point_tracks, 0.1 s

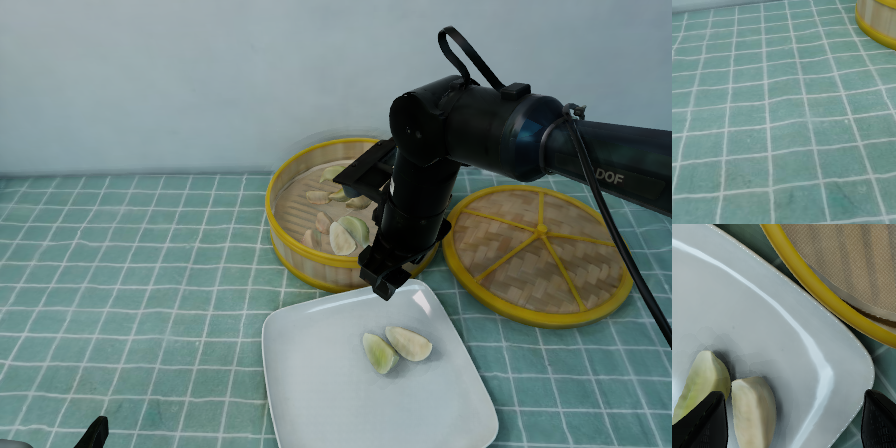R 71 54 551, -5 64 77, 64 -57 52, 56. L -255 171 402, 8 -39 92, 99 12 -3, 99. Camera 538, -3 -69 -72
0: (415.6, 201.0, 0.459)
1: (377.8, 292.3, 0.531)
2: (415.3, 251.2, 0.570)
10: (-94.8, 579.0, 0.292)
11: (103.3, 436.3, 0.400)
12: (-33.8, 416.8, 0.404)

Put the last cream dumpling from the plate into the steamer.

0: (423.5, 216.0, 0.448)
1: (390.8, 312.3, 0.516)
2: (418.9, 264.1, 0.561)
10: (-94.9, 579.0, 0.292)
11: (103.3, 436.1, 0.400)
12: (-33.7, 416.7, 0.404)
